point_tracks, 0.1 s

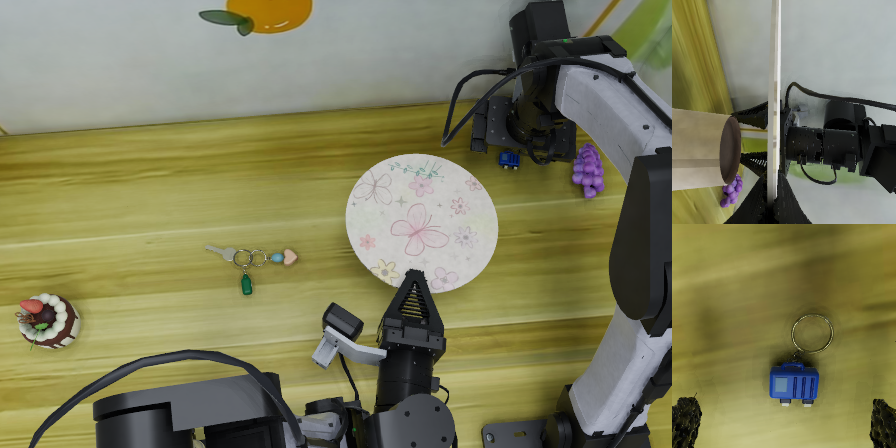R 243 -106 891, 3 21 98, 99 13 -5, 84. L 89 64 729, 14 -90 42, 5 -42 -91, 3. Camera 834, 0 -36 -93
0: (535.9, 114.7, 0.774)
1: (474.1, 143.0, 0.894)
2: (549.6, 152.0, 0.888)
10: (404.5, 387.0, 0.678)
11: (416.7, 276.9, 0.718)
12: (413.4, 283.8, 0.739)

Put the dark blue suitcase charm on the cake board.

0: (535.9, 114.7, 0.774)
1: (473.9, 143.0, 0.894)
2: (550.0, 152.1, 0.888)
10: (415.2, 388.6, 0.679)
11: (424.8, 278.3, 0.718)
12: (422.3, 284.0, 0.736)
